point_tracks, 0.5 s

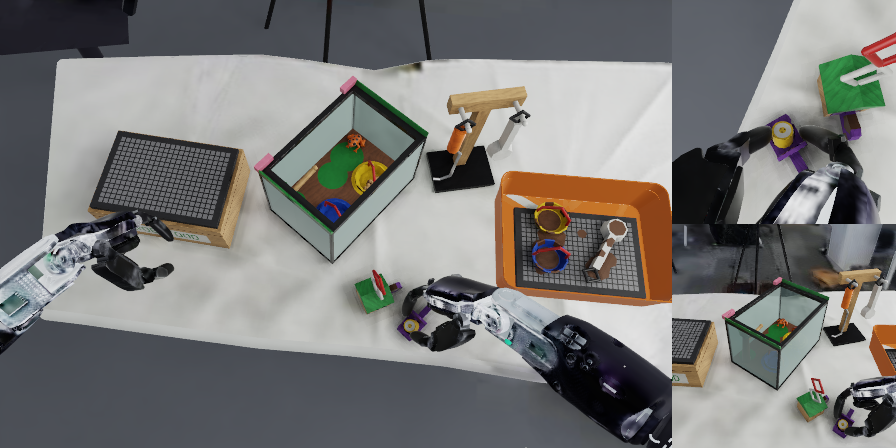R 110 148 748, -54 44 72, -26 -90 36, 25, tips 20 3 148, 13 50 146, 0 30 93, -13 21 91, -33 33 92. L -229 38 697, 76 13 64, -15 -92 36, 34, tips 19 9 148, 29 64 138, 28 31 78, 40 30 74, 52 31 72. Camera 770, 0 -37 -93
0: (470.3, 297.5, 0.662)
1: (415.5, 340.2, 0.740)
2: (406.0, 310.2, 0.756)
3: (0.020, 0.003, 0.148)
4: (0.013, 0.050, 0.146)
5: (0.000, 0.030, 0.093)
6: (-0.013, 0.021, 0.091)
7: (-0.033, 0.033, 0.092)
10: (73.3, 242.6, 0.620)
11: (168.2, 233.8, 0.707)
12: (169.3, 270.9, 0.687)
13: (0.019, 0.009, 0.148)
14: (0.029, 0.064, 0.138)
15: (0.028, 0.031, 0.078)
16: (0.040, 0.030, 0.074)
17: (0.052, 0.031, 0.072)

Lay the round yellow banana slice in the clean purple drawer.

0: (485.8, 288.1, 0.622)
1: (426.9, 336.5, 0.699)
2: (415.2, 300.4, 0.718)
10: (73.1, 242.6, 0.620)
11: (168.1, 233.0, 0.707)
12: (169.2, 271.7, 0.687)
